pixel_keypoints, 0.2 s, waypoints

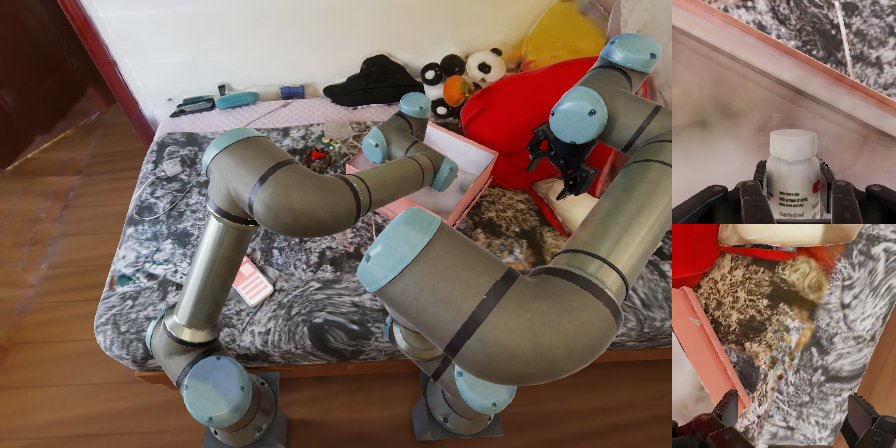R 456 -87 850, 2 57 82, 41 75 -52, 88. L 198 -108 1184, 2 57 82, -98 -16 14, 43. Camera 980, -3 -57 -82

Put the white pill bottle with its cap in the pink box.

R733380500691416500725467500 L568411510560450507568452511
